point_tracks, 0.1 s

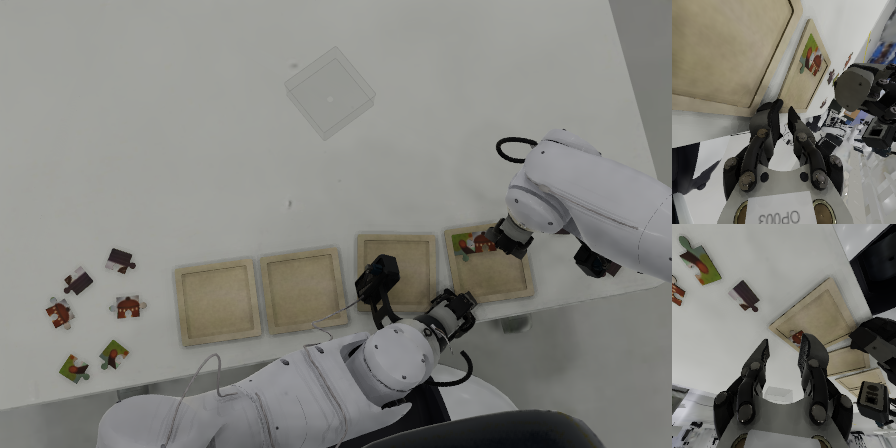R 243 8 1386, 0 23 97, -56 81 -18, 41. L 177 107 1391, 52 -29 80, 52 -64 -57, 6. Camera 1392, 0 -24 -97
0: (531.2, 208.5, 1.269)
1: (526.9, 211.6, 1.392)
2: (503.0, 248.0, 1.380)
10: (426.2, 336.3, 1.295)
11: (471.5, 297.0, 1.384)
12: (460.4, 308.3, 1.398)

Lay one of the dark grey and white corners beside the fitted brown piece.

0: (541.6, 206.3, 1.270)
1: (539.6, 212.5, 1.392)
2: (510.2, 244.5, 1.381)
10: (426.2, 336.3, 1.295)
11: (471.9, 296.6, 1.383)
12: (460.0, 308.7, 1.399)
